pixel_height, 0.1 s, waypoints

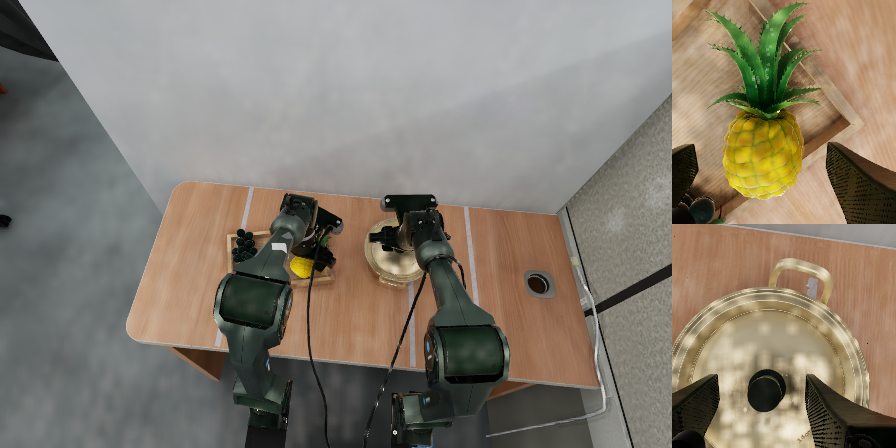R 173 822 433, -1 94 35, 100 0 3, 56. L -54 867 406, 0 100 -1, 84 -1 -54, 85. Camera 931, 2 86 50, 100 -3 0

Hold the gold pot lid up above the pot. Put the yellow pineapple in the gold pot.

R401242100502501500501 L304261052501500500499
